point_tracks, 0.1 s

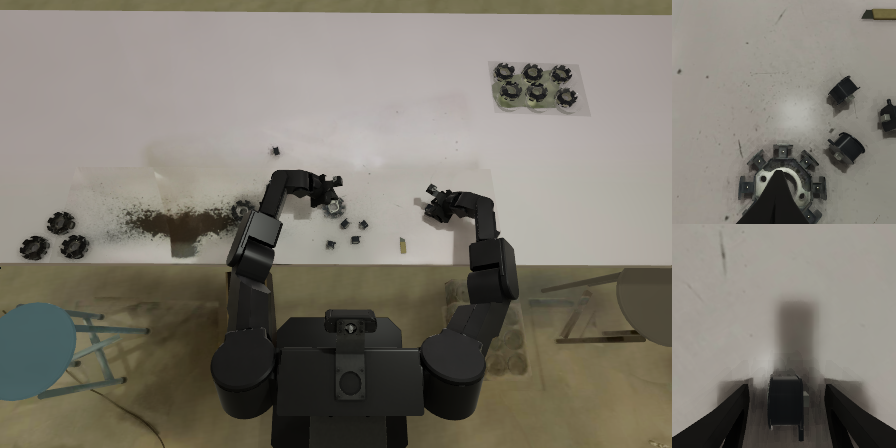R 348 -58 1268, -42 3 90, 54 -79 29, 49. L -2 -89 1202, 67 24 71, 4 94 -35, 0. Camera 1194, 1 -33 -94
0: (454.8, 205.4, 1.159)
1: (426.4, 215.5, 1.258)
2: (435.2, 200.8, 1.278)
10: (310.7, 187.6, 1.117)
11: (335.5, 201.0, 1.198)
12: (335.3, 195.8, 1.205)

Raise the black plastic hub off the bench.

0: (456.9, 203.9, 1.145)
1: (428.0, 214.3, 1.243)
2: (436.9, 199.5, 1.263)
10: (305.3, 188.2, 1.118)
11: (330.5, 206.8, 1.193)
12: (330.0, 190.8, 1.214)
